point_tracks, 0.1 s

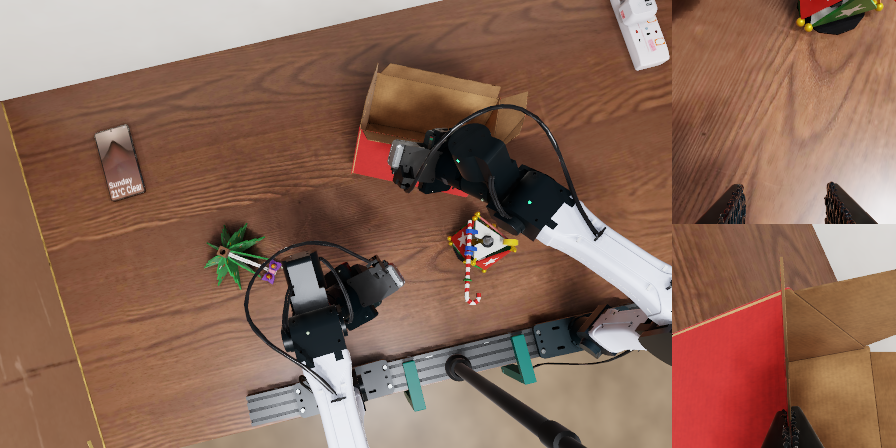R 121 -134 817, -60 -43 67, 16 -89 -42, 3. L 66 102 857, 57 -23 79, 52 84 -13, 32. Camera 1043, 0 -13 -99
0: (461.1, 170.1, 0.736)
1: (405.0, 151.9, 0.821)
2: (408.0, 139.2, 0.812)
10: (334.5, 305.1, 0.762)
11: (380.6, 293.3, 0.853)
12: (365.2, 268.3, 0.860)

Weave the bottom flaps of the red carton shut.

0: (458.4, 189.5, 0.738)
1: (400.4, 163.1, 0.813)
2: (402.0, 152.7, 0.801)
10: (335.9, 303.0, 0.754)
11: (382.6, 290.8, 0.844)
12: (367.3, 264.9, 0.850)
